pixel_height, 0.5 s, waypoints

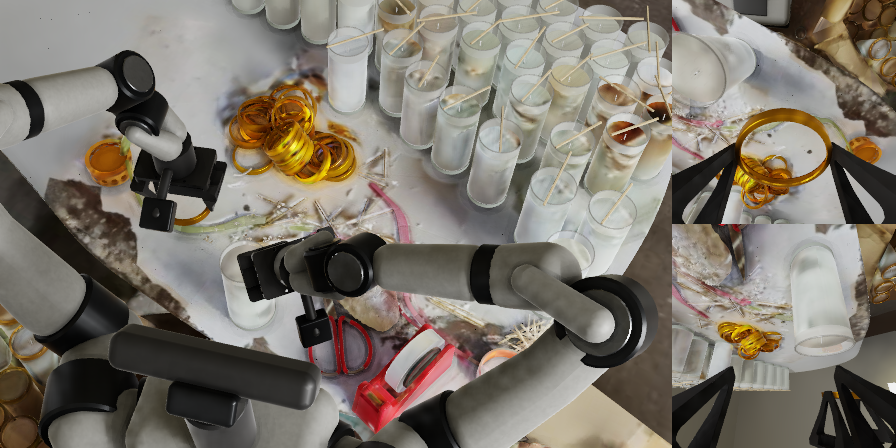R -71 1052 624, -21 80 57, -94 0 -35, 89. L -219 1039 719, 0 100 0, -99 0 17, 78. Camera 1260, 0 84 55, 100 0 0

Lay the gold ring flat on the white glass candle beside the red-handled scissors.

R328243237491507498501 L220221224501502500459
